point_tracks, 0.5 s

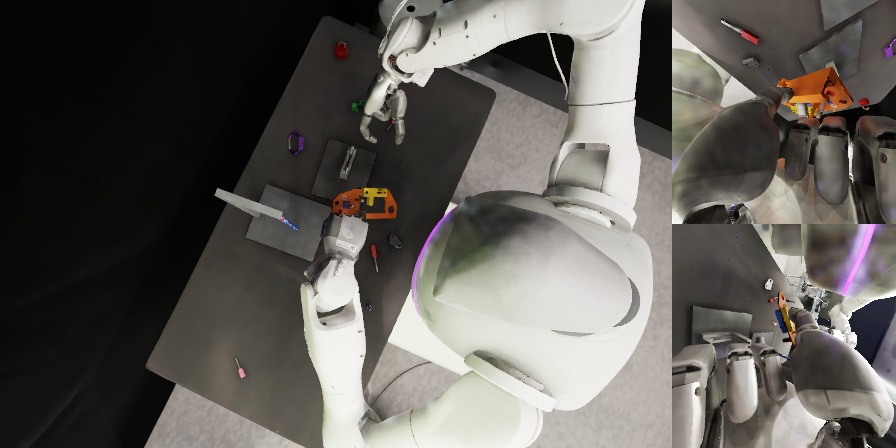R 128 -216 910, 31 76 57, 73 19 -65, 59, tips -60 -52 203, -58 -121 203, -29 -70 100, -9 -76 95, 8 -85 85. L 45 5 893, 5 -17 98, 4 -98 -17, 13, tips -43 86 191, -41 107 191, -23 78 97, -4 79 90, 17 85 83. Camera 1089, 0 -9 -100
0: (375.5, 90.0, 0.842)
1: (374.9, 136.3, 0.936)
2: (401.1, 137.3, 0.885)
3: (-0.060, -0.052, 0.203)
4: (-0.058, -0.121, 0.203)
5: (-0.029, -0.070, 0.100)
6: (-0.009, -0.076, 0.095)
7: (0.008, -0.085, 0.085)
10: (354.6, 236.3, 0.775)
11: (354.8, 219.4, 0.890)
12: (354.1, 232.9, 0.896)
13: (-0.043, 0.086, 0.191)
14: (-0.041, 0.107, 0.191)
15: (-0.023, 0.078, 0.097)
16: (-0.004, 0.079, 0.090)
17: (0.017, 0.085, 0.083)

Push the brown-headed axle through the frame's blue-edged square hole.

0: (375.4, 90.0, 0.841)
1: (374.6, 136.2, 0.936)
2: (401.5, 137.3, 0.884)
10: (367.9, 228.2, 0.776)
11: (355.0, 220.8, 0.893)
12: (352.8, 228.7, 0.893)
13: (-0.043, 0.085, 0.191)
14: (-0.041, 0.106, 0.191)
